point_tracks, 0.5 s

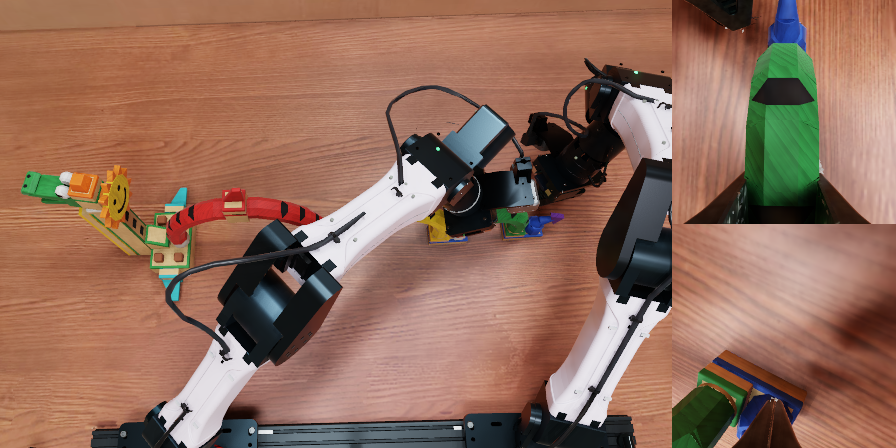R 329 -39 920, -27 49 82, 89 -20 42, 0. L 225 -15 869, 51 26 82, 6 94 -34, 28. Camera 908, -1 -34 -94
0: (586.1, 155.8, 0.821)
1: (534.4, 201.0, 0.916)
2: (543.5, 198.7, 0.924)
10: (456.3, 189.8, 0.771)
11: (485.1, 229.1, 0.861)
12: (480.4, 199.7, 0.877)

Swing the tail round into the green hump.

0: (587.1, 164.2, 0.816)
1: (534.6, 206.6, 0.914)
2: (543.9, 204.1, 0.922)
10: (455.2, 191.8, 0.779)
11: (481.3, 222.9, 0.874)
12: (479.3, 210.9, 0.881)
